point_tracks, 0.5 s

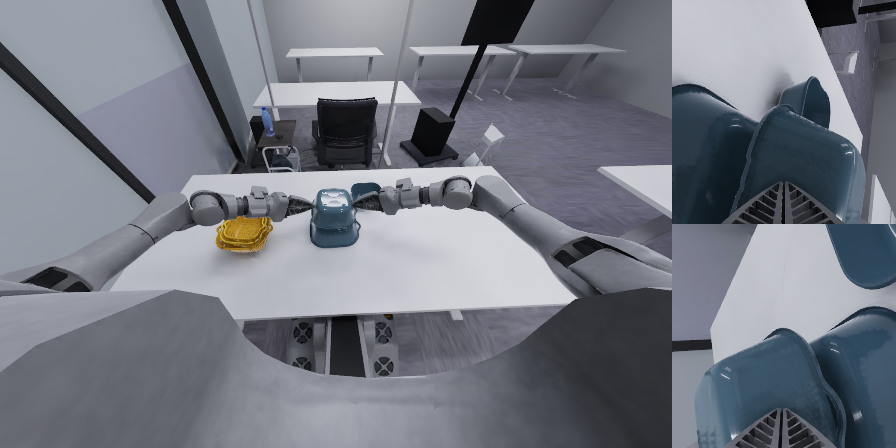R 77 -79 736, -81 4 59, 44 69 57, 0. L -97 -72 726, 75 -8 66, 39 -75 -53, 0. Base. Head 0 51. Camera 672, -1 -63 -77
0: (385.3, 200.2, 0.665)
1: (354.8, 201.8, 0.730)
2: (356.8, 205.6, 0.741)
10: (281.5, 205.9, 0.648)
11: (311.6, 203.3, 0.721)
12: (310.0, 207.5, 0.732)
base: (0.000, 0.000, 0.000)
head: (0.000, 0.884)

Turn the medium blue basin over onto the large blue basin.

0: (383.1, 203.3, 0.685)
1: (353.7, 205.1, 0.751)
2: (355.8, 208.8, 0.762)
10: (282.7, 211.7, 0.672)
11: (311.9, 208.4, 0.744)
12: (310.4, 212.4, 0.755)
head: (0.000, 0.881)
